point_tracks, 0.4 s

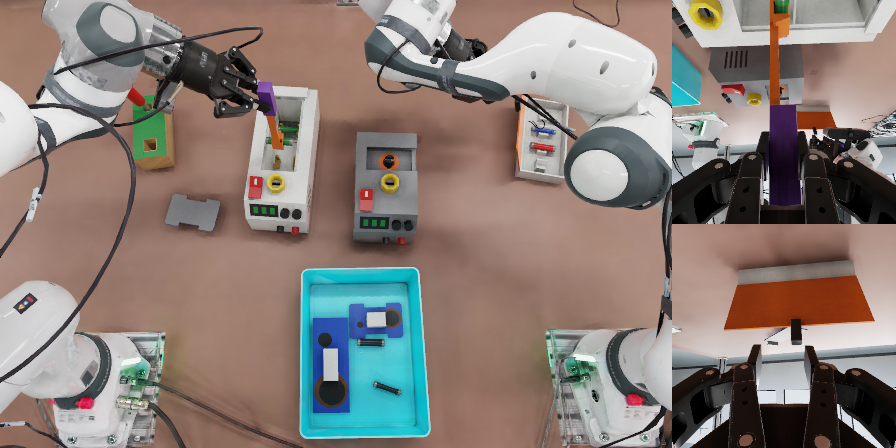R 328 -283 1001, 78 40 47, 30 -91 28, 39. L -130 -228 873, 76 24 60, 8 -96 28, 24. Camera 1054, -1 -32 -95
0: (453.8, 57.5, 0.944)
1: (488.8, 101.6, 0.993)
2: (494.6, 78.4, 1.009)
10: (204.8, 71.5, 0.801)
11: (266.8, 89.7, 0.879)
12: (263.8, 110.7, 0.867)

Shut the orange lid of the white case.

0: (462.5, 65.8, 0.965)
1: (501.3, 104.1, 1.009)
2: (503.6, 80.9, 1.028)
10: (204.6, 71.4, 0.801)
11: (265.7, 95.1, 0.876)
12: (264.4, 104.8, 0.871)
